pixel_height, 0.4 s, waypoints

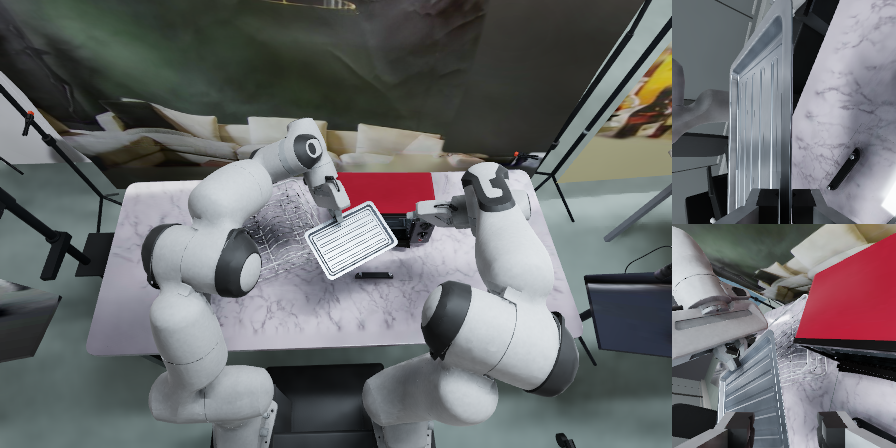R 212 921 554, -87 47 16, 50 82 29, 34. L 1 945 566, 36 65 -67, -34 76 55, 7. Camera 1241, 0 87 50, 100 0 0

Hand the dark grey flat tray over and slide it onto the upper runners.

R414219321499498500499 L347220289495497493493
